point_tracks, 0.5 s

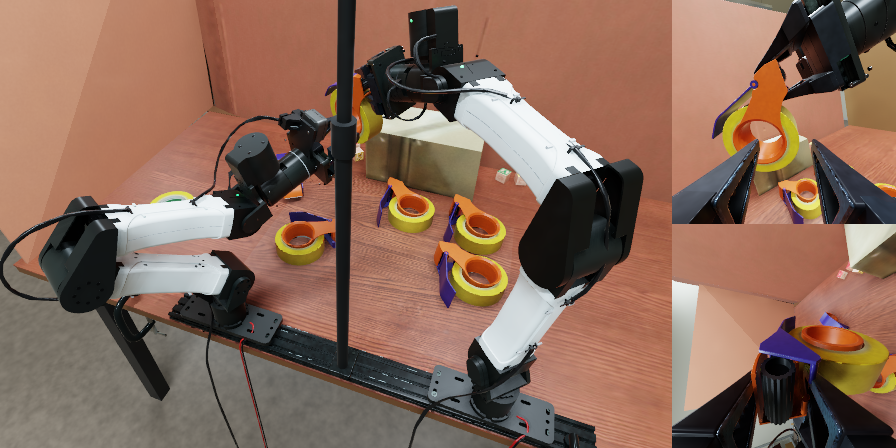R 49 -253 759, -55 -26 79, 35 79 51, 40. L 12 -171 779, 74 -62 26, 67 64 -39, 52. Camera 733, 0 -74 -67
0: (409.2, 83.3, 0.664)
1: (358.0, 67.3, 0.744)
2: (368.7, 99.0, 0.774)
10: (292.9, 169.7, 0.748)
11: (356.1, 142.8, 0.765)
12: (329.7, 121.1, 0.793)

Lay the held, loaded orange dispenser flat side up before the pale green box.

0: (410.8, 78.3, 0.650)
1: (361.2, 71.9, 0.738)
2: (364.6, 82.8, 0.748)
10: (293.9, 172.8, 0.750)
11: (357.5, 147.6, 0.769)
12: (331.4, 125.3, 0.797)
